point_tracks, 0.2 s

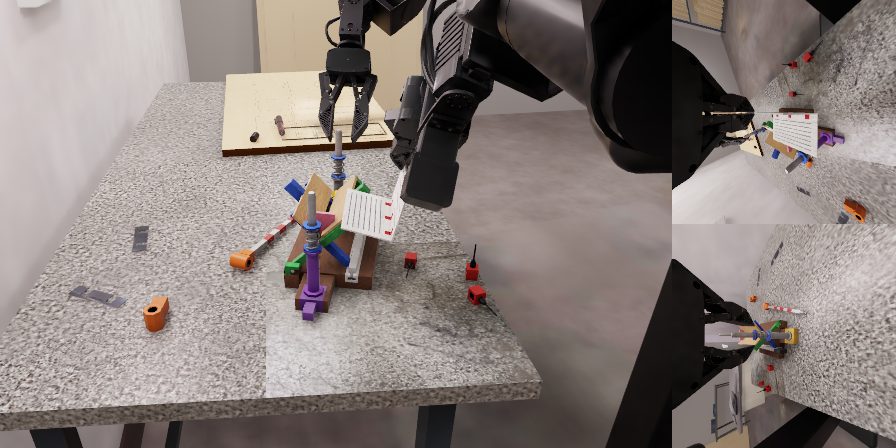R 10 -160 982, -10 96 -27, 99 7 -13, 37. L 96 -89 745, -10 26 96, -97 -25 -4, 2. Camera 499, 0 -88 -48
0: (348.2, 75.3, 1.014)
1: (326.0, 133.8, 0.986)
2: (357.3, 135.5, 0.978)
10: (430.4, 119.7, 0.630)
11: (398.9, 156.6, 0.745)
12: (414.3, 160.7, 0.746)

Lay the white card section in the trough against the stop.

0: (348.1, 75.3, 1.014)
1: (325.8, 133.8, 0.986)
2: (357.5, 135.4, 0.978)
10: (427.4, 98.8, 0.655)
11: (391.0, 132.2, 0.769)
12: (403.9, 138.0, 0.771)
